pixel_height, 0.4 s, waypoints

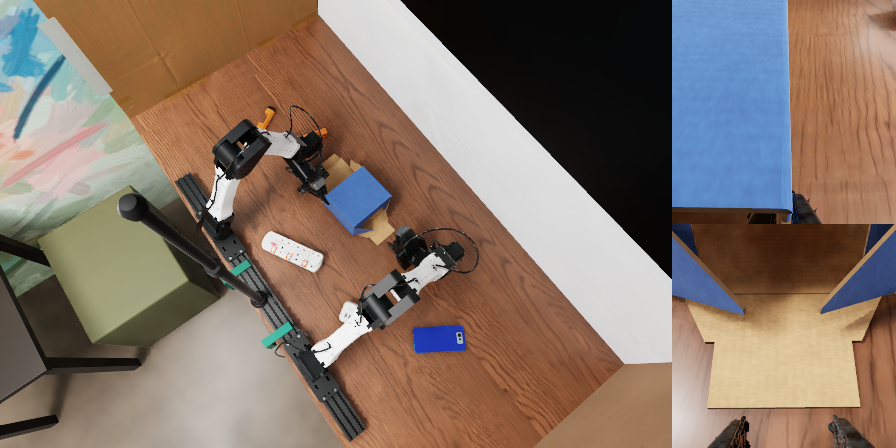R 204 1307 362, -55 52 65, 75 -2 66, 30. L -13 1275 489, 62 34 -71, -76 1 -65, 2. Camera 1349, 1 95 31, 100 -1 0

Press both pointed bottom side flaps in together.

R393243015499500504501 L326202071500502502498
